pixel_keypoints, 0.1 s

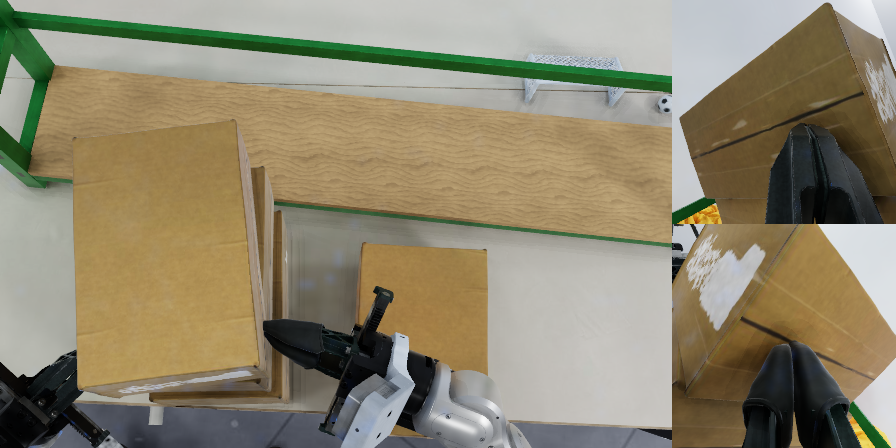R -50 86 579, -93 -36 -8, 36 -86 -36, 0. L -197 106 581, 71 -61 -36, 69 71 14, 0. Camera 827, 0 -29 -96

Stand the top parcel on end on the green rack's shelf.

R574714463425667459432635458 L169778472265695462247667460
